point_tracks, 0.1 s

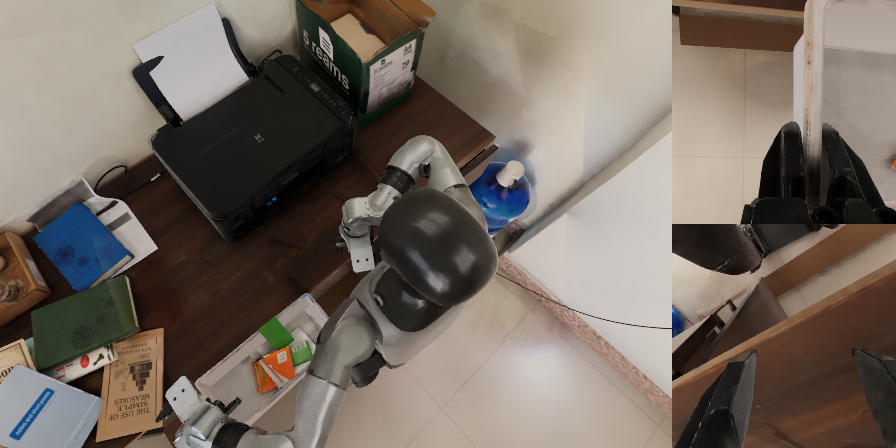R 42 58 890, 1 43 90, -98 18 -8, 56. L -241 374 760, -9 18 98, 72 -67 19, 7. Camera 896, 0 -42 -91
0: (355.5, 226.6, 0.782)
1: (368.9, 245.1, 0.893)
2: (338.0, 250.9, 0.887)
10: (202.6, 428.3, 0.642)
11: (223.1, 402.1, 0.762)
12: (213.1, 412.0, 0.757)

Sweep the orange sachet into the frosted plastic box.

0: (355.6, 226.5, 0.782)
1: (369.0, 245.1, 0.893)
2: (338.0, 250.9, 0.888)
10: (194.4, 424.3, 0.632)
11: (212.8, 398.2, 0.752)
12: (205.1, 405.8, 0.748)
